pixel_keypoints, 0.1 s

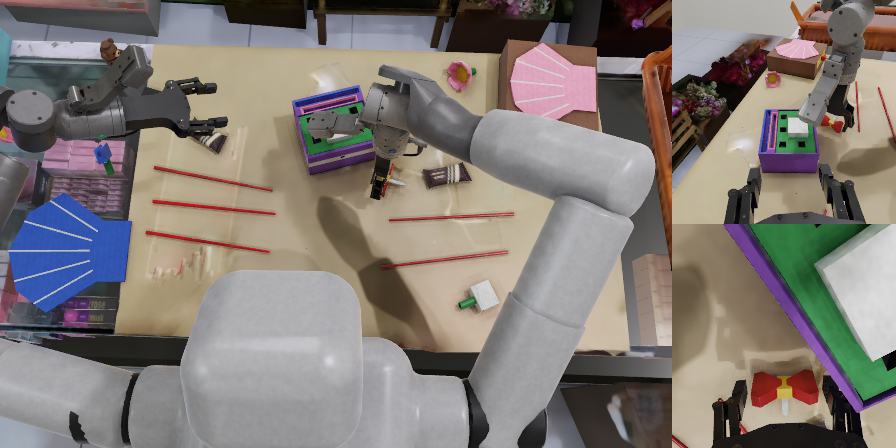R 87 -91 1088, 1 30 95, 29 -91 29, 71. L -190 -185 906, 89 -18 42, 33 89 -31, 56. Camera 1040, -1 -31 -95

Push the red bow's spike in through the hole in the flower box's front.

R549391513539461512552402511 L301335500386356499372292501
